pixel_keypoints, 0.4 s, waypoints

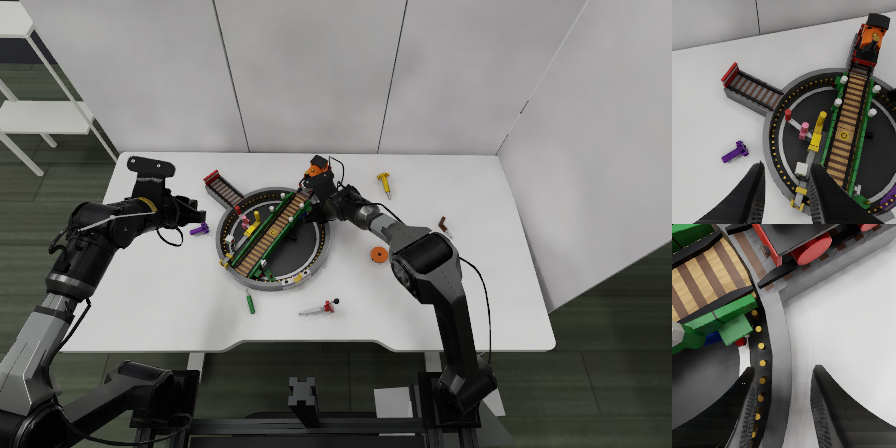R -33 -34 1049, -25 6 97, 88 -39 25, 29. L -293 -39 753, 14 -19 97, 98 18 -11, 23. Camera 939, 3 -51 -86

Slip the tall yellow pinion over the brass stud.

R498475513478487511496475513 L313485500362473499339467500
